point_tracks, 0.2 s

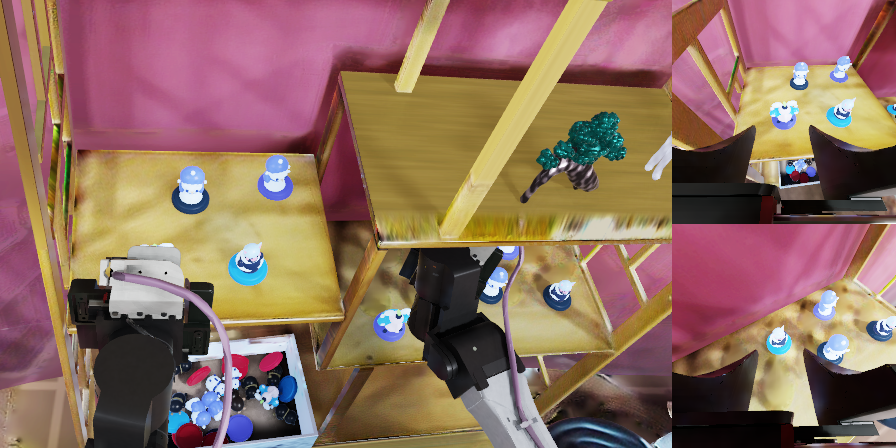R 158 45 1012, 29 -53 80, 91 41 -5, 59. L -192 62 720, -10 -76 65, 98 5 21, 71. Camera 1158, 22 -57 -79
0: (430.9, 308.2, 0.916)
1: (420.7, 244.2, 1.014)
2: (471.6, 267.2, 1.009)
10: (138.5, 392.4, 0.642)
11: (193.7, 286.6, 0.729)
12: (101.0, 283.9, 0.710)

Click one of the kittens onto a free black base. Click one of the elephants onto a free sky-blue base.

0: (426.7, 309.0, 0.919)
1: (416.1, 245.9, 1.017)
2: (467.4, 268.5, 1.013)
10: (139.3, 390.9, 0.645)
11: (196.2, 287.3, 0.733)
12: (103.6, 282.6, 0.714)
